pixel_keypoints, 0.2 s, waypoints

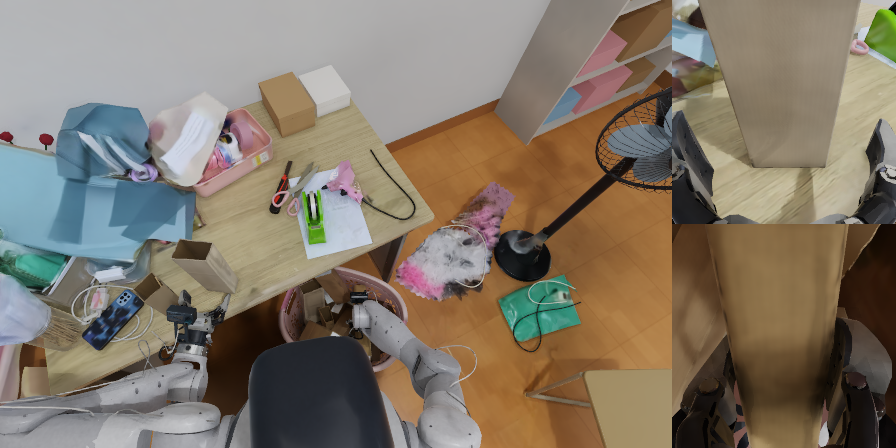R 102 406 1458, -2 39 92, 100 -2 3, 58. L -356 186 1033, 10 -89 43, 99 10 -4, 115. Camera 1874, 0 -47 -89

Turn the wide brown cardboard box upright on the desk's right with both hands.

R528646494518653494535652494 L362665500399603500349596500
